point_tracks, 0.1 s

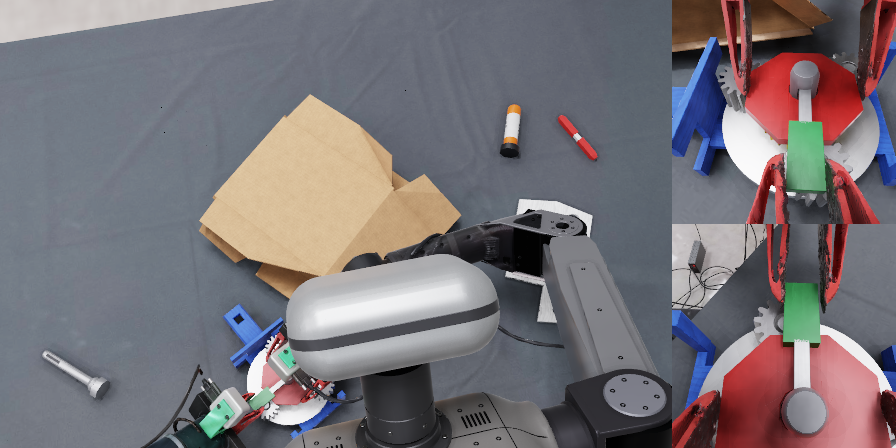R -73 239 1222, -55 69 47, -66 -70 26, 82. L -129 281 1197, 65 -31 69, 64 71 -28, 19. Camera 1287, 0 -37 -93
0: (331.4, 328.0, 1.165)
1: (311.1, 400.4, 1.209)
2: (269.1, 351.7, 1.235)
10: (192.1, 445.9, 1.114)
11: (260.5, 416.1, 1.192)
12: (244.8, 396.2, 1.203)

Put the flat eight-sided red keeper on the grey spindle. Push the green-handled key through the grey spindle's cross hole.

0: (330.7, 329.7, 1.169)
1: (302.7, 391.8, 1.219)
2: (277.5, 362.7, 1.235)
10: (198.8, 440.0, 1.116)
11: (262.6, 405.9, 1.196)
12: (254.6, 395.8, 1.202)
